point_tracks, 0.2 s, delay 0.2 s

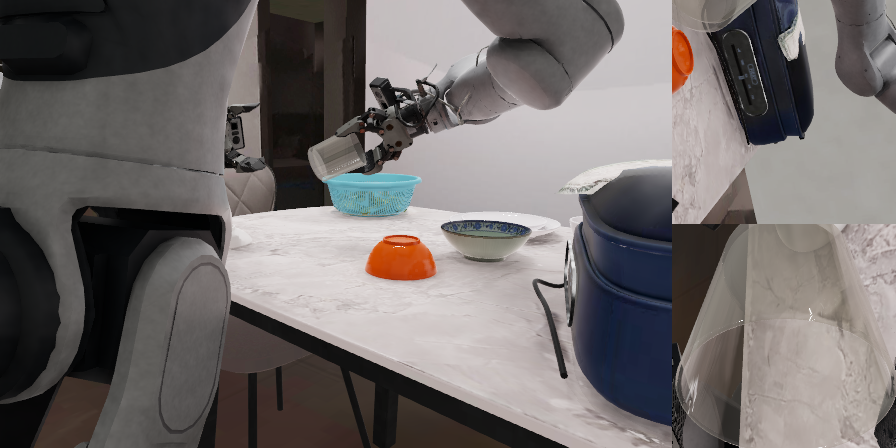R 25 -135 925, -88 37 29, 47 63 62, 79. L -138 -160 923, 98 3 -18, -3 -93 -37, 99. Camera 222, 0 -98 -18
0: (410.0, 122.6, 0.890)
1: (336.9, 130.5, 0.895)
2: (361.3, 169.5, 0.956)
10: (198.9, 136.1, 0.944)
11: (257.4, 103.2, 0.901)
12: (263.2, 167.8, 0.945)

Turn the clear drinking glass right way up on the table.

0: (426.5, 112.6, 0.935)
1: (373.1, 154.7, 0.942)
2: (396.1, 170.7, 0.987)
10: (231.5, 130.7, 0.922)
11: (291.6, 121.6, 0.859)
12: (288.5, 174.3, 0.923)
